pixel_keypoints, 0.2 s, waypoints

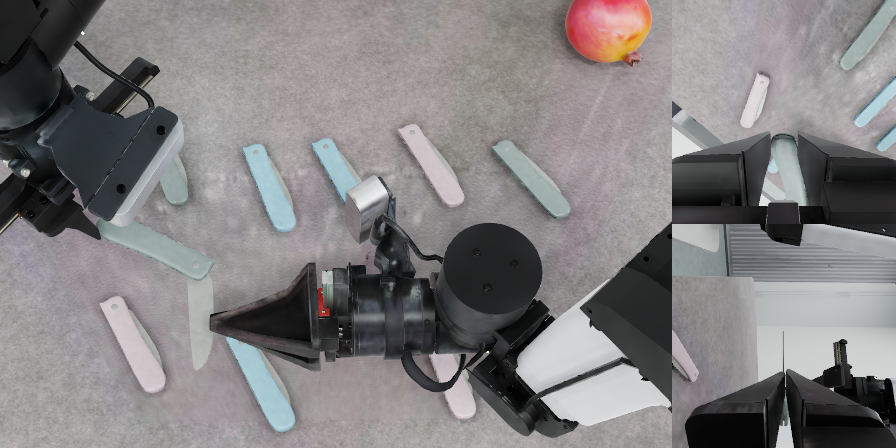R -76 69 619, -100 4 -2, 0 -40 -92, 1. L -169 -7 642, 13 50 86, 59 -73 34, 20. Camera 723, 2 -41 -91

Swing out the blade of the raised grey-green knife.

R528600515369691487365681494 L185340499261491488236512501
